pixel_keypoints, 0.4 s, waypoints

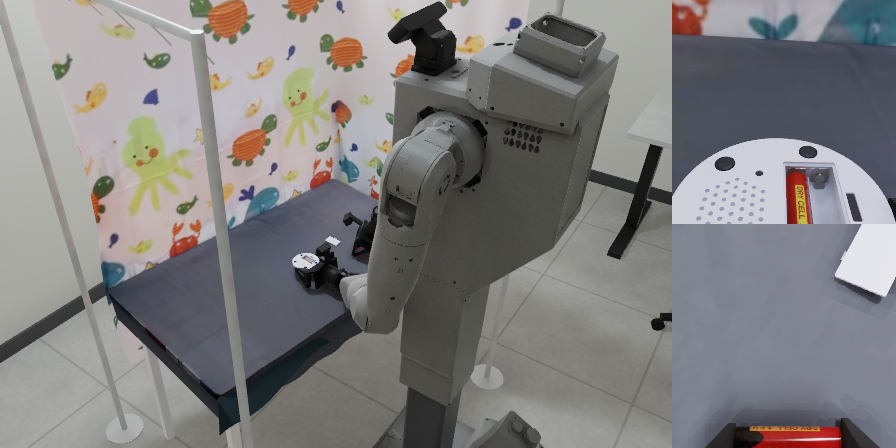R 68 87 2165, -53 64 56, 21 -54 81, 43. L -94 130 2060, -72 -30 63, 69 -43 59, 89. Base. Camera 1309, 0 -83 -56

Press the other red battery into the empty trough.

R539500496519541498521527494 L498580500482551499461572502 B500500500
